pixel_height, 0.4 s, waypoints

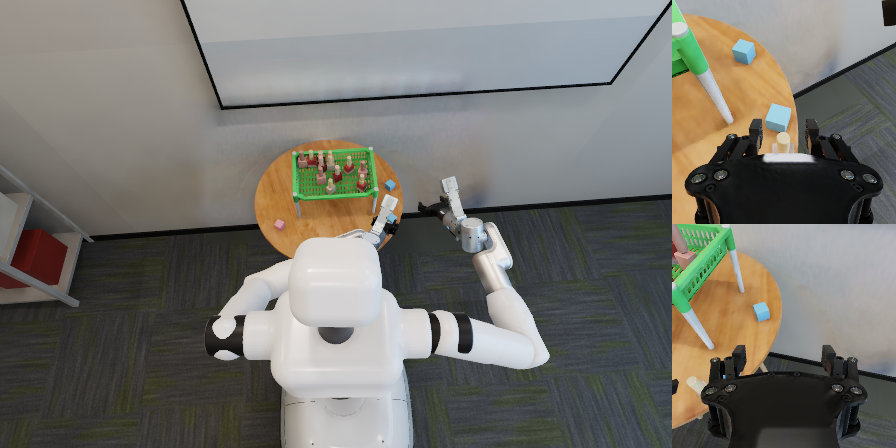R 304 1154 707, -24 56 79, 96 0 29, 71. L 159 1209 668, 37 60 71, 89 0 -46, 36. Camera 1340, -2 88 48, 100 2 0

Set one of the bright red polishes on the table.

R432203186500500500500 L377202185501510498499
